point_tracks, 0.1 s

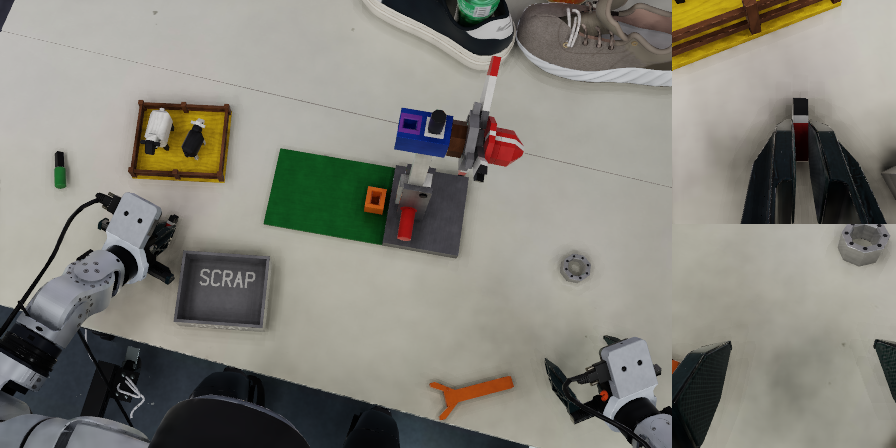R 311 166 900, -30 -51 81, 94 -32 15, 82. L -234 6 978, 36 -41 84, 88 45 -15, 7. Camera 947, 0 -29 -96
0: (641.4, 423.7, 0.803)
1: (544.7, 368.0, 0.892)
2: (615.6, 340.4, 0.907)
10: (113.2, 268.6, 0.877)
11: (175.5, 232.7, 0.976)
12: (158.9, 223.7, 0.980)

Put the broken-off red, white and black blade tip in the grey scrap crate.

10: (112.1, 268.5, 0.873)
11: (172.5, 230.9, 0.972)
12: (160.3, 224.3, 0.975)
